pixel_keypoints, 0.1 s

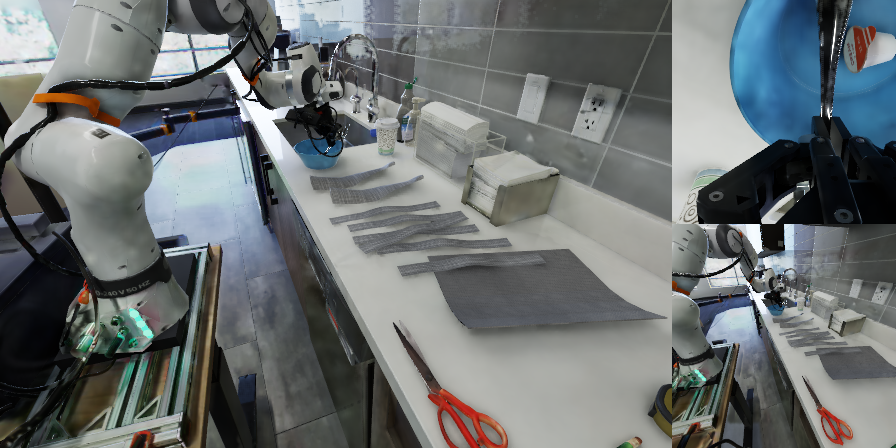R -17 -294 1183, 26 61 75, -76 -34 55, 9. Camera 475, -4 -84 -55

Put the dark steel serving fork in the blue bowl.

R485337507498380508494378503
